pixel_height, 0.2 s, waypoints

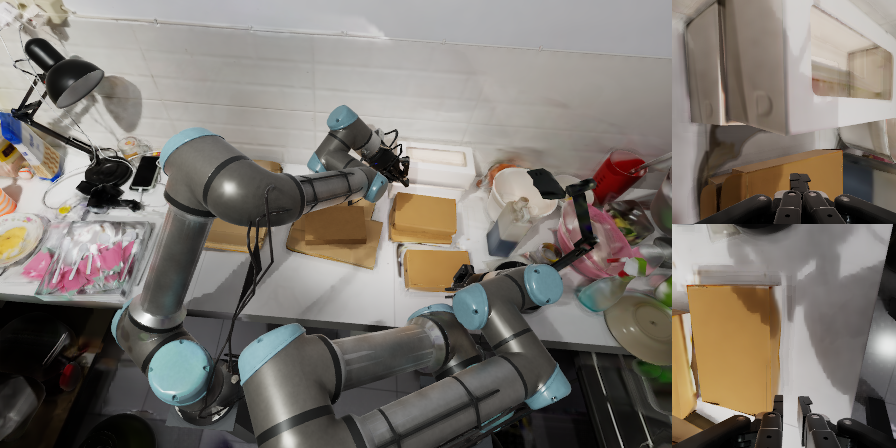R 322 893 408, -24 91 34, -4 34 -94, 16. L 237 868 767, 69 72 -9, 71 -69 -9, 1. Camera 1015, 2 82 57, 100 -2 0

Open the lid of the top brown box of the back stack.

R448290122498506503501 L405182147500500500499
